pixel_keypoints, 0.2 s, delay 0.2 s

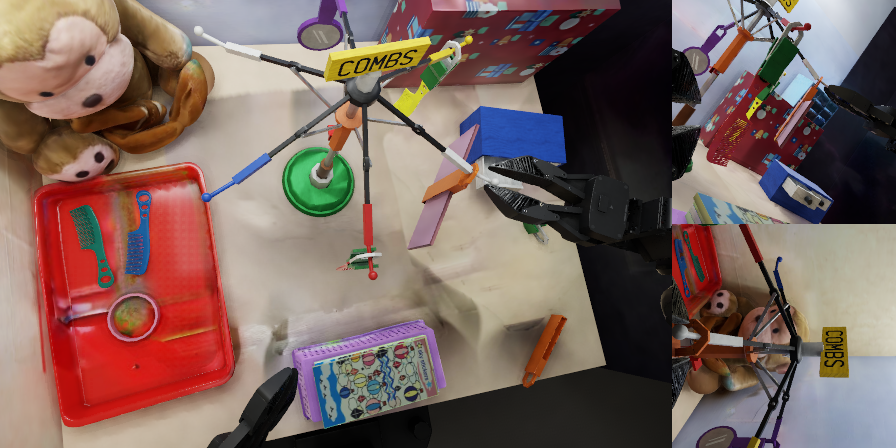R 211 -60 496, -95 -32 -1, 31 -92 24, 24. L -71 226 557, 55 -82 12, 37 37 85, 14. Camera 731, 17 -18 -97

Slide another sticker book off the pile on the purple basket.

R747372535663367527665328522 L404857529464768557465774561
